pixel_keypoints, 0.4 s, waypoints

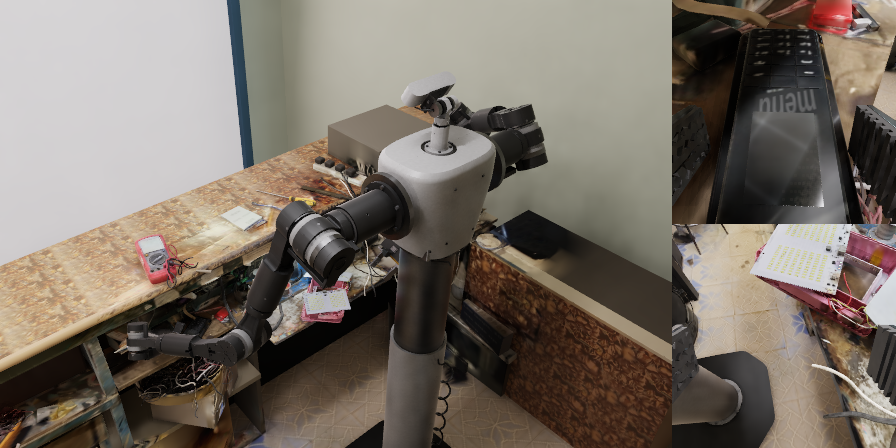R 158 166 2108, -68 73 7, -47 -51 72, 79. L -492 368 1962, 25 -2 97, 94 23 -24, 66. Camera 1458, 0 -83 -56

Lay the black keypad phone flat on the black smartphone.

R567533500552582498536557502 L332676487364670487339658488
